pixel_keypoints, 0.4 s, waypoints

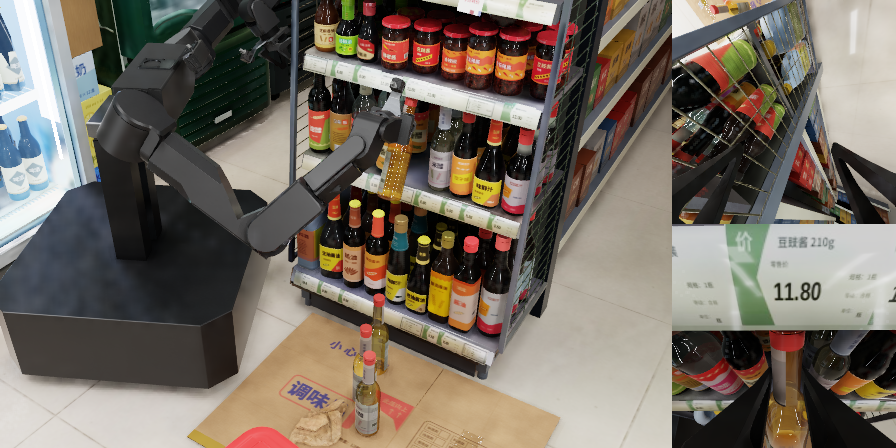R 162 -229 1777, 51 -15 85, 84 31 -45, 34. L -120 -428 2050, 55 73 42, -50 -11 86, 99. Camera 1467, 0 -83 -56

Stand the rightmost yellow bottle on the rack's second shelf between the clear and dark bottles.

R554342509573340505581343513
